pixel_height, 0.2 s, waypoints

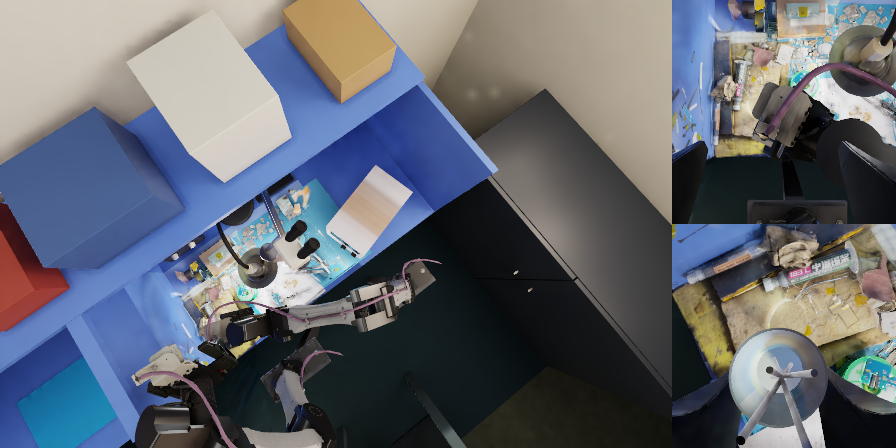R -310 997 -154, -80 58 -17, -20 1 98, 45. L -302 740 -173, -45 64 62, 80 -1 59, 87. Camera 1139, 0 99 16, 100 0 0

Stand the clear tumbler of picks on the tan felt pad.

R228331111501497497490 L202354399500500500500
